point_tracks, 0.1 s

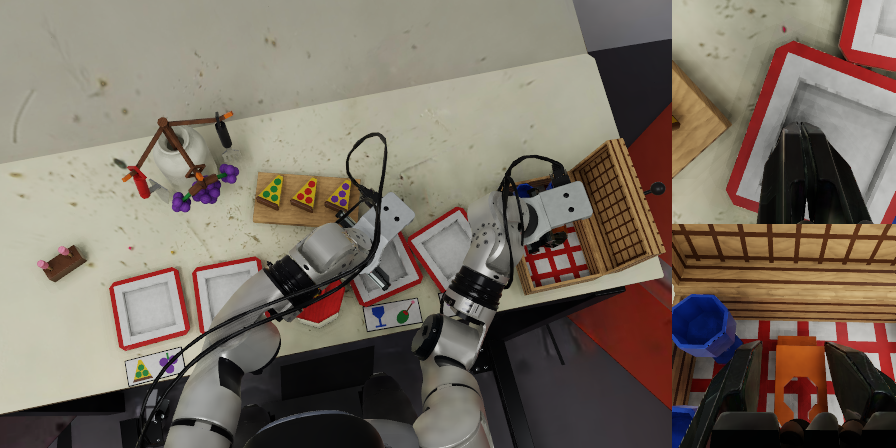R 329 -2 935, 73 3 68, 23 93 -28, 37. L 59 35 944, 29 -1 96, 70 69 -21, 0. Camera 935, 0 -29 -96
0: (515.1, 220.0, 0.852)
1: (552.2, 204.9, 0.943)
2: (564.9, 241.1, 0.926)
10: (354.0, 251.6, 0.829)
11: (380.2, 252.3, 0.942)
12: (370.7, 243.0, 0.946)

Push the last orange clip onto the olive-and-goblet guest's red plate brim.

0: (515.1, 219.6, 0.853)
1: (553.4, 207.7, 0.942)
2: (563.9, 238.3, 0.928)
10: (353.8, 251.6, 0.829)
11: (380.2, 252.3, 0.942)
12: (370.7, 242.9, 0.946)
